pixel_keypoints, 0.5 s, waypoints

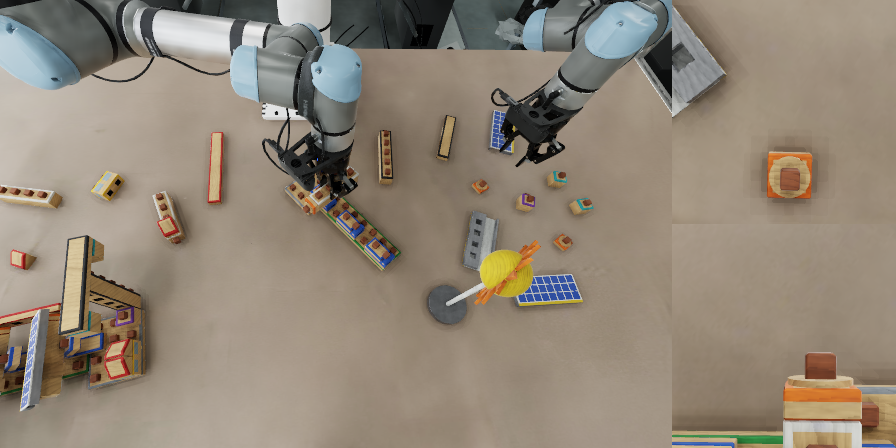R -16 -78 708, -6 44 90, -68 -68 29, 32. L 423 -165 744, -5 43 90, -54 -77 34, 50. Camera 697, 5 -43 -90

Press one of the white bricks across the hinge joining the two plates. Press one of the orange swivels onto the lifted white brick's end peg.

R494402505495455511489446498 L708342500666385499685411502
